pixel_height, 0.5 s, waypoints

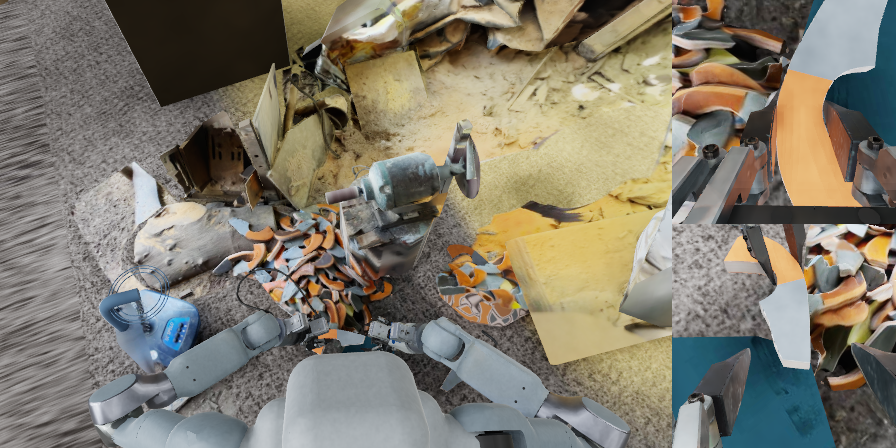R 63 1333 307, -59 78 20, 21 -9 97, 68. L -40 1390 327, 57 80 16, 27 -1 -96, 30. Camera 1560, -1 89 45, 100 2 0

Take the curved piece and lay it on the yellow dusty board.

R363338225499497499499 L333334171501505500470
